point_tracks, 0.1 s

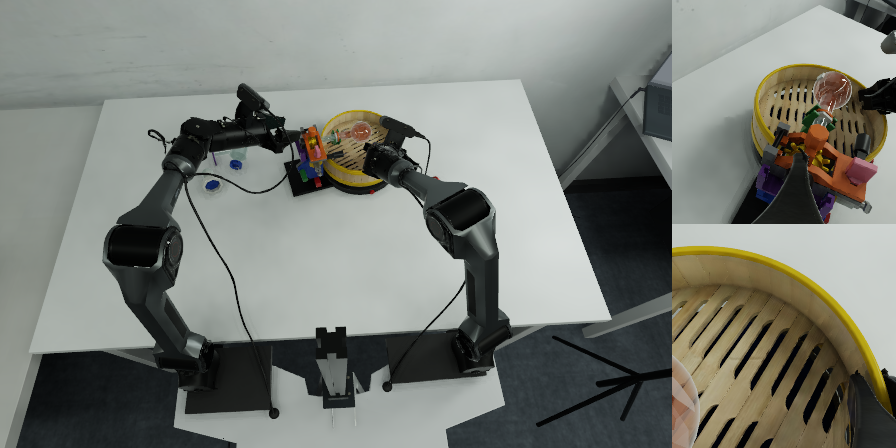R 161 -187 1039, 32 -23 92, 89 41 -21, 10. L -110 -218 886, 73 -24 64, 62 62 -47, 55. Camera 924, -1 -46 -89
0: (387.2, 157.6, 0.929)
1: (391.0, 152.1, 1.042)
2: (401.3, 156.3, 1.036)
10: (241.4, 133.4, 0.809)
11: (297.3, 136.9, 0.868)
12: (278.8, 120.5, 0.904)

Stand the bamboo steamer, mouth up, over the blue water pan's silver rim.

0: (386.6, 159.3, 0.923)
1: (393.1, 154.5, 1.035)
2: (399.9, 157.4, 1.031)
10: (241.3, 133.4, 0.809)
11: (297.3, 137.0, 0.868)
12: (278.7, 120.4, 0.904)
